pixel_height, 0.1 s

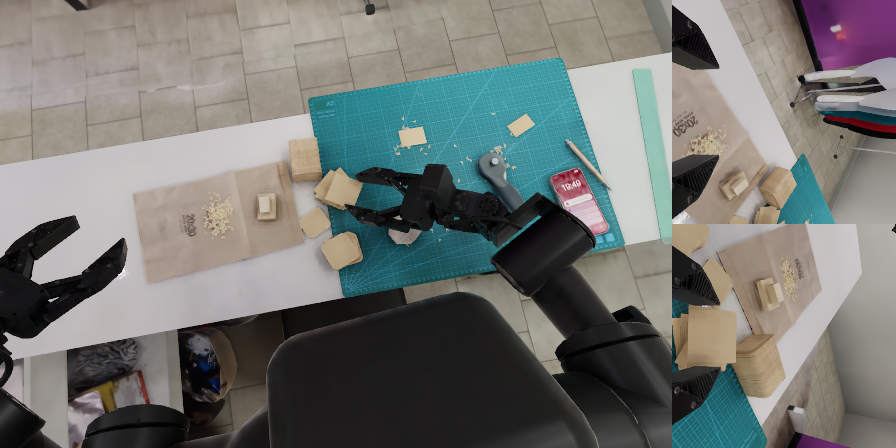R 37 651 183, -83 47 29, 34 1 94, 58. L -356 509 81, 31 60 74, 92 2 -40, 79. Camera 719, 0 98 18, 100 0 0

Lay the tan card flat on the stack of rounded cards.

R365194067501477498496 L155213197498522502501
